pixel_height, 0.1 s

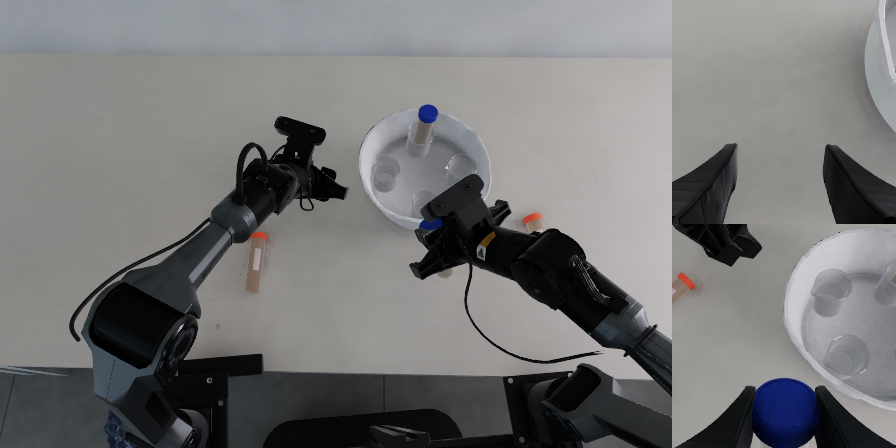R 130 711 260, -41 77 49, 80 6 59, 35. L -58 818 403, 21 85 49, 93 -2 -36, 53. Camera 959, -2 94 35, 100 2 0

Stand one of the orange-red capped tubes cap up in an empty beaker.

R440202280520506510488 L293190125479492508501
